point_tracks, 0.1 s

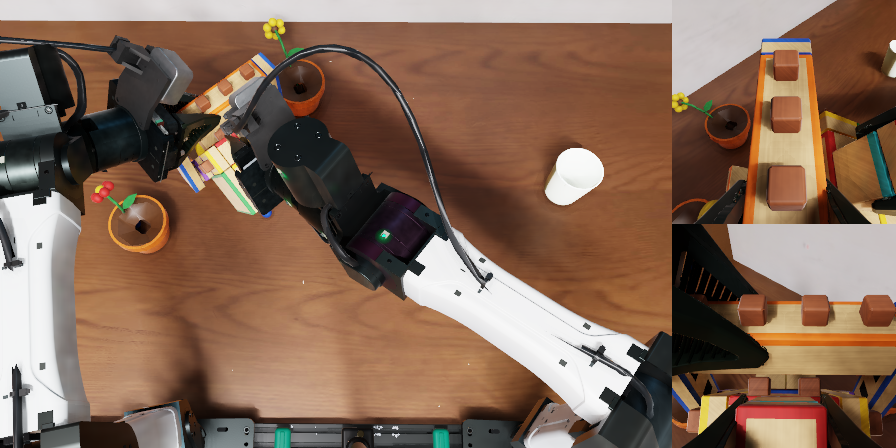R -105 -104 653, -62 -51 60, 74 -63 22, 32. L -156 -129 657, 67 -36 65, 65 70 -29, 31. Camera 901, 0 -34 -94
0: (306.0, 182.8, 0.581)
1: (227.8, 148.0, 0.647)
2: (262.4, 121.2, 0.659)
10: (106.3, 140.1, 0.579)
11: (215.5, 127.7, 0.650)
12: (189.9, 99.6, 0.665)

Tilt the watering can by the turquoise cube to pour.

0: (302.6, 175.5, 0.578)
1: (224.8, 139.1, 0.642)
2: (258.9, 113.1, 0.653)
10: (103.4, 136.0, 0.578)
11: (203.1, 114.3, 0.656)
12: (192.8, 103.3, 0.661)
